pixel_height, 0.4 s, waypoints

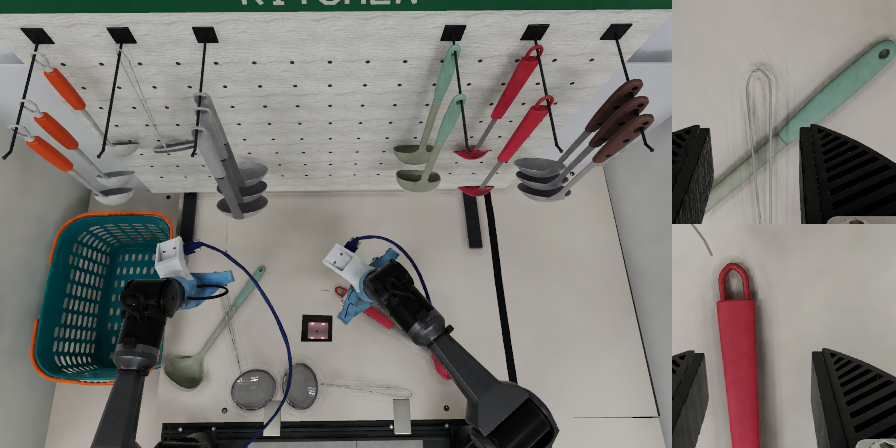R 57 905 171, -14 97 18, 61 -6 79, 40. L -255 889 163, 5 97 25, 95 -13 30, 32. Camera 1021, 1 95 32, 100 -1 0

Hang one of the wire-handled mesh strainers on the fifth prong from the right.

R356299047482496487501 L223305056470499504499
